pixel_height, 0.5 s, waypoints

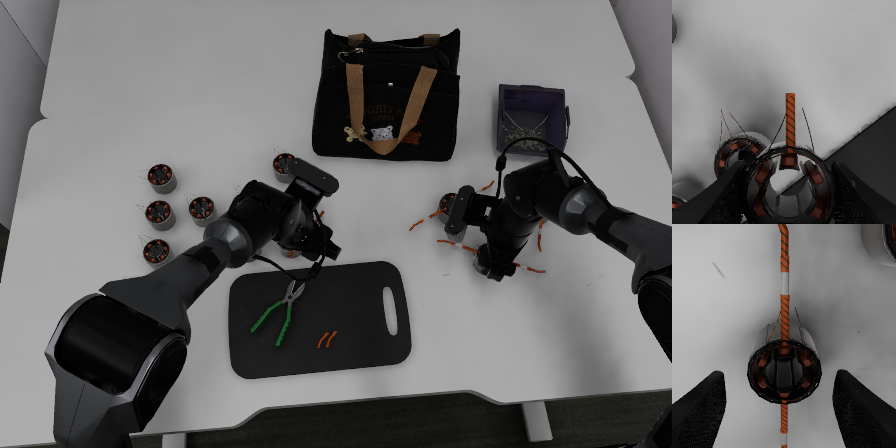R 240 840 358, -1 100 1, 36 -1 93, 62. L -58 811 376, 15 95 28, 84 3 -54, 46. Camera 897, -1 90 44, 100 1 0

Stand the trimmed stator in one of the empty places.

R494252057500500500501 L244158078501506495454
